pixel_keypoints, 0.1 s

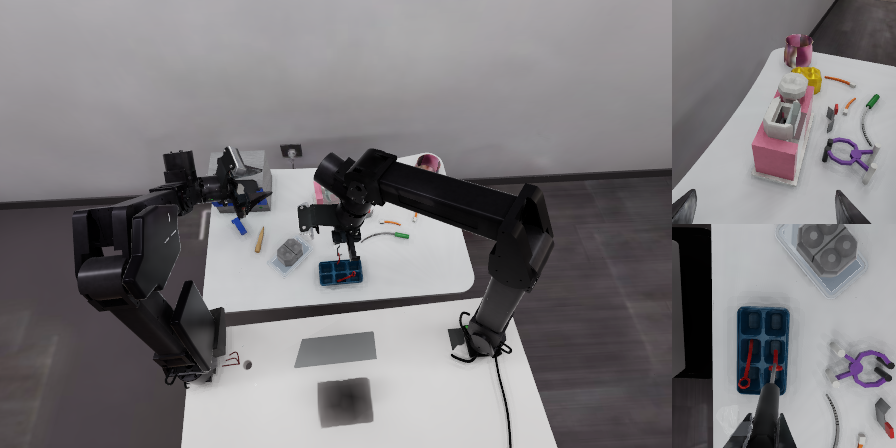R 5 28 806, -24 48 85, -14 -88 45, 11. L -175 -99 872, 85 -19 48, 42 80 -42, 67. Camera 931, -2 -46 -89

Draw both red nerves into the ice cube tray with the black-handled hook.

R517482522502529522501517516 L376449500434461498421417502
